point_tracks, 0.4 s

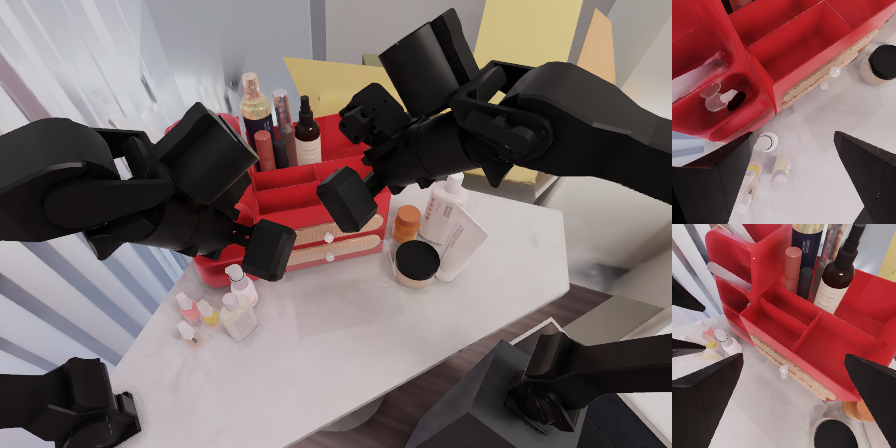R 17 -61 454, -57 8 82, 63 -60 49, 86. L -126 23 463, 21 18 96, 93 28 -25, 69. Camera 571, 0 -63 -78
0: (417.4, 155.8, 0.356)
1: (323.4, 200.6, 0.428)
2: (371.8, 157.8, 0.480)
10: (188.4, 225.1, 0.347)
11: (272.3, 250.8, 0.451)
12: (216.3, 231.8, 0.474)

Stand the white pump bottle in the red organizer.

0: (417.5, 155.9, 0.356)
1: (323.3, 200.6, 0.428)
2: (371.8, 157.8, 0.480)
10: (173.4, 237.7, 0.370)
11: (247.5, 259.9, 0.480)
12: (193.3, 249.2, 0.491)
